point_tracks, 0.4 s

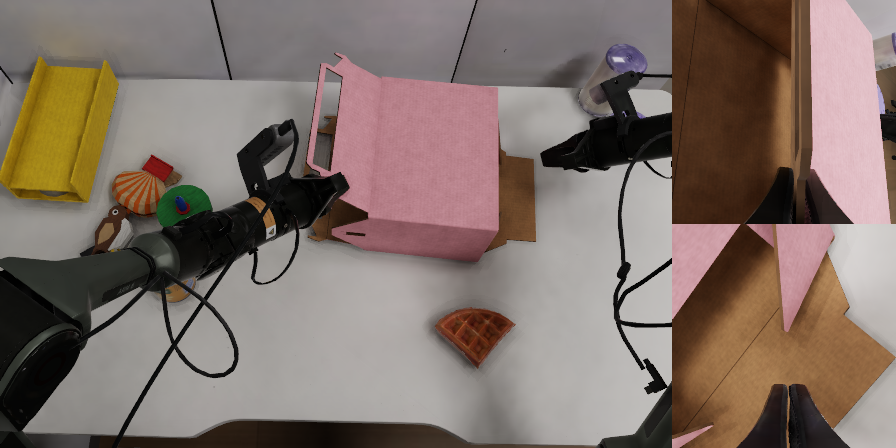R 325 -102 891, -63 8 77, 72 -32 62, 0. L 2 -53 794, 68 -34 65, 60 -26 -76, 2. Camera 863, 1 -40 -91
0: (631.9, 141.5, 0.799)
1: (547.6, 158.1, 0.885)
2: (554.1, 154.9, 0.898)
10: (270.7, 214.5, 0.716)
11: (342.4, 182.1, 0.786)
12: (332.4, 187.3, 0.803)

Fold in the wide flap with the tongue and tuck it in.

0: (652.1, 151.9, 0.775)
1: (564.0, 165.3, 0.863)
2: (571.5, 166.8, 0.875)
10: (269.5, 214.6, 0.712)
11: (341.0, 183.9, 0.784)
12: (331.9, 188.5, 0.799)
